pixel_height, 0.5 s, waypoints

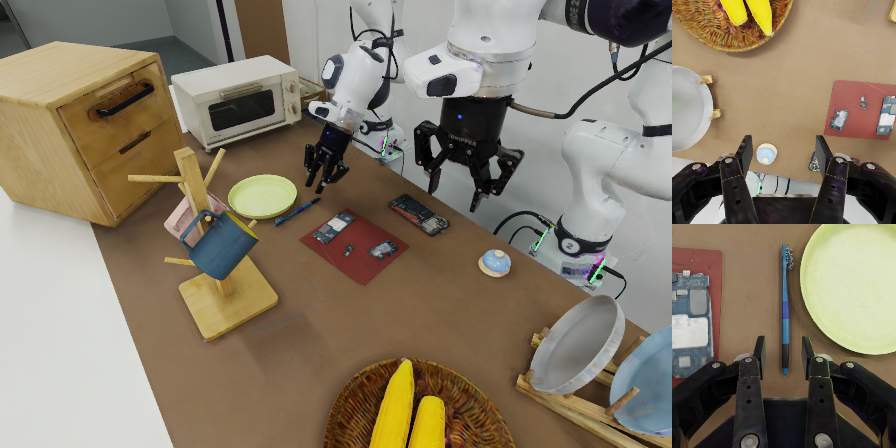R -57 575 794, -41 87 -27, -71 -12 69, 36. L 172 333 434, 4 100 4, -77 0 64, 63. Camera 638, 0 67 75, 100 0 0

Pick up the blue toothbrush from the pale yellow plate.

R310192046500496507499 L454196306500500500499
